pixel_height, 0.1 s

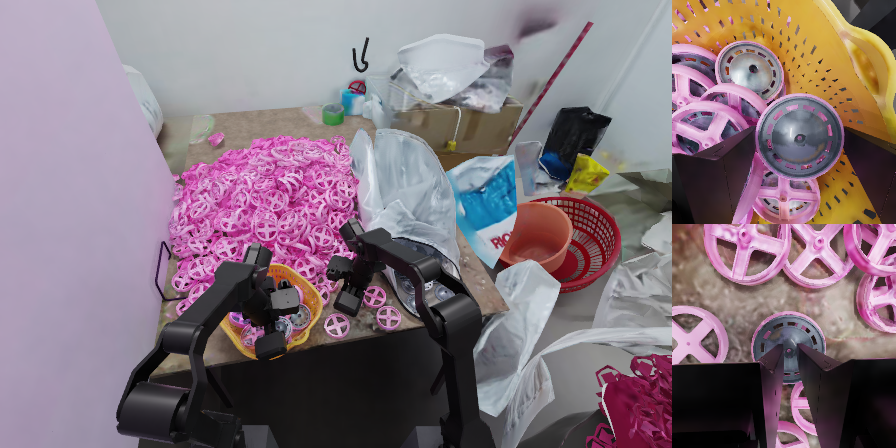R 60 803 502, -17 98 7, 38 0 92, 10. L -121 756 378, 26 96 7, 26 0 -97, 63. Camera 836, 2 72 69, 100 -2 0

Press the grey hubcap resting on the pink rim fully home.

R352296024499500500500 L278328080500500500513
